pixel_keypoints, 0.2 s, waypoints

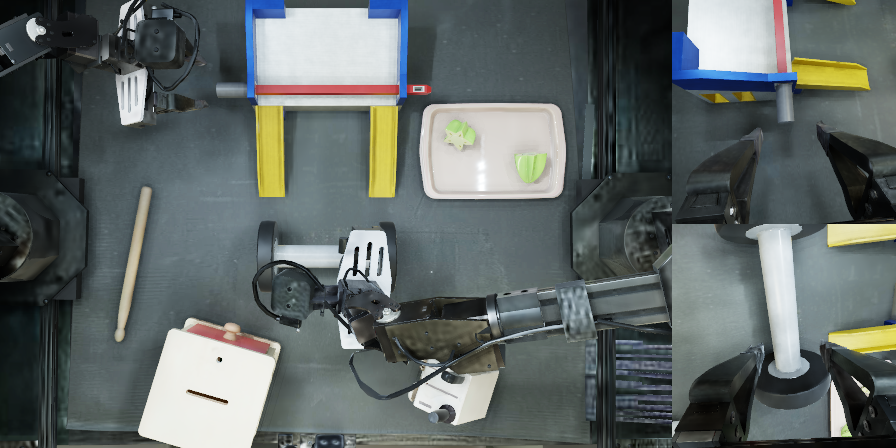R 19 54 752, -21 -26 94, 9 -97 -24, 49. L -190 -196 753, 63 2 77, 1 100 -4, 51. Camera 854, 1 -3 -100

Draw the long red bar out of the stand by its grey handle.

R545622505511598502516524492 L283256500364329500364250500
